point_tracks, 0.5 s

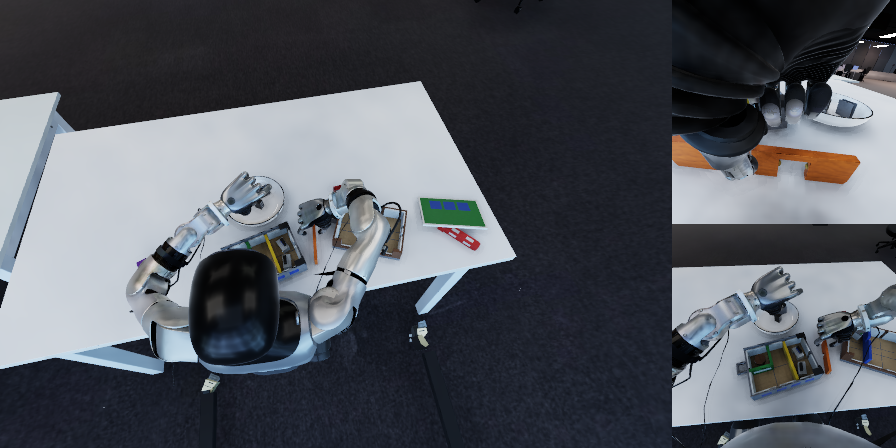R -67 22 902, -1 52 86, 100 -8 6, 31, tips -13 -74 134, -13 -119 132, 0 -81 80, 14 -82 76, 29 -85 72. L -192 -83 820, 27 -22 94, 70 -62 -35, 34, tips -8 69 135, -11 116 133, 0 80 80, 14 84 74, 31 84 74. Camera 831, 0 -50 -87
0: (309.9, 208.4, 0.799)
1: (303.4, 232.6, 0.901)
2: (321.5, 231.2, 0.904)
3: (-0.013, -0.074, 0.134)
4: (-0.013, -0.119, 0.132)
5: (0.000, -0.081, 0.080)
6: (0.014, -0.082, 0.076)
7: (0.029, -0.085, 0.072)
10: (235.4, 198.4, 0.707)
11: (268.4, 184.9, 0.810)
12: (255.4, 198.6, 0.829)
13: (-0.008, 0.069, 0.135)
14: (-0.011, 0.116, 0.133)
15: (0.000, 0.080, 0.080)
16: (0.014, 0.084, 0.074)
17: (0.031, 0.084, 0.074)

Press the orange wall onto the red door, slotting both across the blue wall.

0: (310.4, 210.1, 0.809)
1: (310.2, 233.1, 0.912)
2: (317.1, 232.5, 0.913)
3: (-0.009, -0.086, 0.129)
4: (-0.010, -0.106, 0.128)
10: (235.4, 198.4, 0.707)
11: (269.0, 184.3, 0.810)
12: (254.9, 199.2, 0.830)
13: (-0.008, 0.070, 0.135)
14: (-0.010, 0.115, 0.132)
15: (0.000, 0.080, 0.079)
